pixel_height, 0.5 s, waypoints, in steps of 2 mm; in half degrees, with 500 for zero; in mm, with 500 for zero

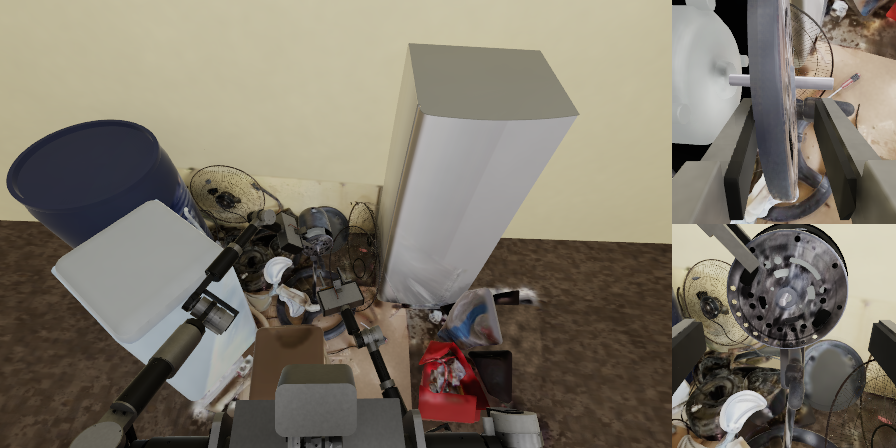R 4 1158 704, -33 10 94, 94 2 33, 65. L -85 1150 845, 60 77 23, 27 8 -96, 21. Camera 1856, 2 77 63, 100 -2 0

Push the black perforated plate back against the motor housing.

R327270346496503499494 L307241358500500500503
